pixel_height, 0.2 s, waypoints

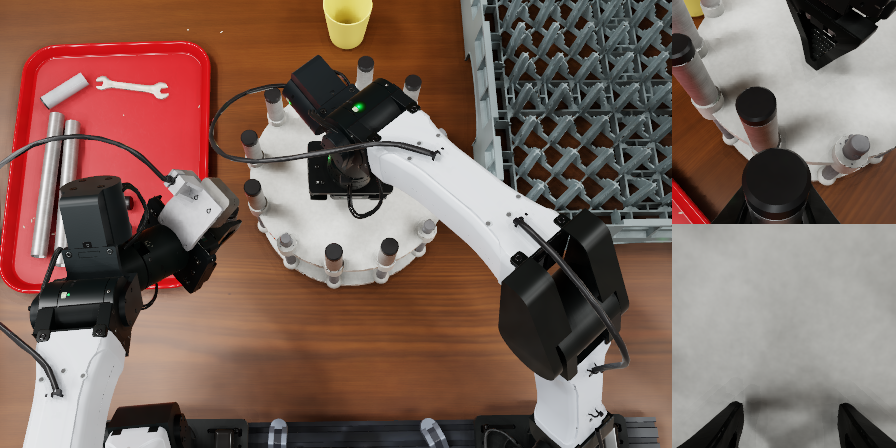R 11 797 305, -8 99 11, 100 8 3, 47. L -134 740 237, 57 62 54, 68 1 -73, 22. Camera 915, 0 95 30, 100 0 0

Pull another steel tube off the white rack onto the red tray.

R350198090492501494501 L201205179504521523488
